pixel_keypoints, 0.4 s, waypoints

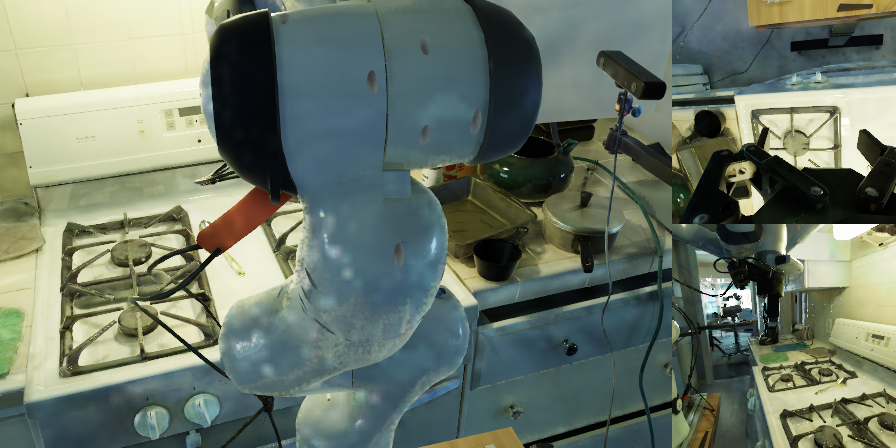R 16 -63 1006, 21 85 48, -96 27 -7, 92. Camera 769, 0 -84 -54

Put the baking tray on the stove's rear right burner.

R507360588560429589505472593
